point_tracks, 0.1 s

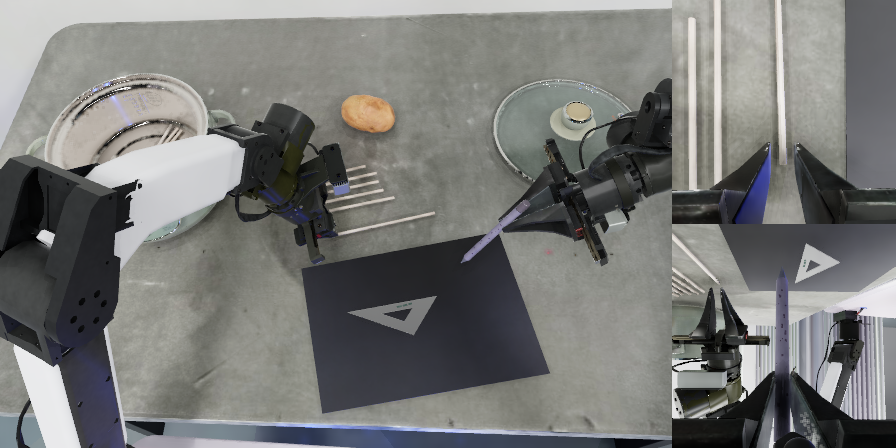R 213 -2 656, -87 37 34, 15 85 -51, 9. L -8 7 798, 46 37 80, 20 84 -50, 15. Camera 720, -7 -49 -87
0: (611.6, 184.1, 0.615)
1: (506.0, 212.5, 0.663)
2: (513.5, 232.5, 0.648)
10: (287.6, 195.3, 0.702)
11: (333.0, 238.4, 0.790)
12: (328.6, 218.8, 0.807)

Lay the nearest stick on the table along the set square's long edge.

0: (611.5, 184.1, 0.615)
1: (507.1, 215.6, 0.661)
2: (512.3, 229.4, 0.651)
10: (287.5, 198.0, 0.704)
11: (332.7, 240.4, 0.793)
12: (327.9, 220.5, 0.810)
